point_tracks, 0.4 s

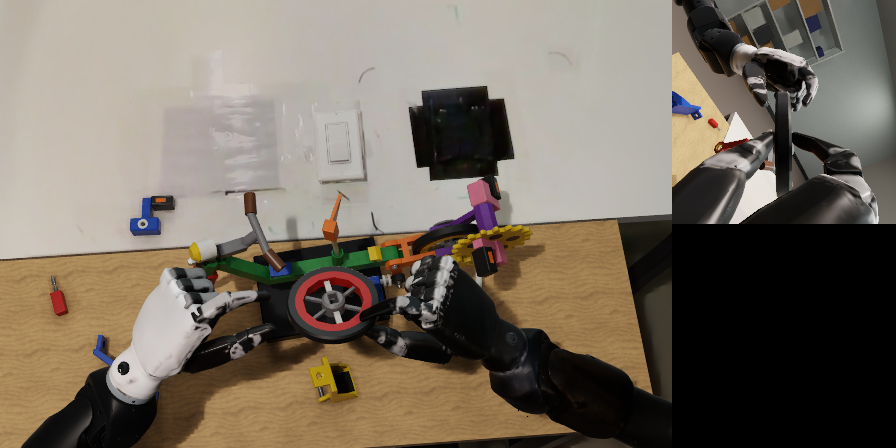R 26 100 838, -100 -1 2, -1 -71 -71, 11, tips 14 92 167, 13 123 187, 6 91 124, -8 97 116, -31 110 118. L -72 91 846, 96 -21 16, -3 -70 -71, 40, tips -13 91 164, -12 152 170, -3 110 116, 11 112 111, 35 114 109. Camera 1118, 0 -35 -94
0: (482.1, 325.2, 0.835)
1: (361.8, 333.6, 0.849)
2: (362.2, 314.2, 0.827)
3: (0.014, 0.092, 0.167)
4: (0.013, 0.123, 0.187)
5: (0.006, 0.091, 0.124)
6: (-0.008, 0.097, 0.116)
7: (-0.031, 0.110, 0.118)
10: (145.7, 341.5, 0.827)
11: (261.8, 295.4, 0.825)
12: (267.1, 332.3, 0.868)
13: (-0.013, 0.091, 0.164)
14: (-0.012, 0.152, 0.170)
15: (-0.003, 0.110, 0.116)
16: (0.011, 0.112, 0.111)
17: (0.035, 0.114, 0.109)

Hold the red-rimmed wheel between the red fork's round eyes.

0: (481.1, 327.4, 0.836)
1: (360.9, 331.8, 0.845)
2: (361.2, 319.4, 0.831)
10: (165.4, 337.7, 0.830)
11: (281.9, 294.7, 0.828)
12: (285.6, 330.1, 0.869)
